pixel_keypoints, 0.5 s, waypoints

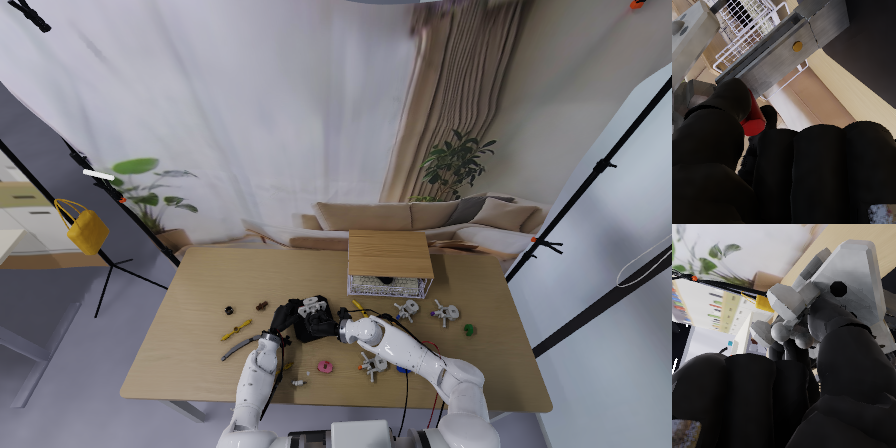R -88 342 1182, -32 -28 90, 94 -18 28, 16, tips 5 -132 204, 13 -150 194, -20 -127 106, -7 -125 94, 13 -116 90. L -136 343 1243, 95 -24 19, -31 -70 64, 14, tips -11 141 204, 5 157 195, -19 130 105, -5 128 94, 12 123 87. Camera 1270, 1 -67 -74

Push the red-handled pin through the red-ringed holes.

R486659501474633503481631500i500499501 L438639500467622497468629503t500500500i499501501
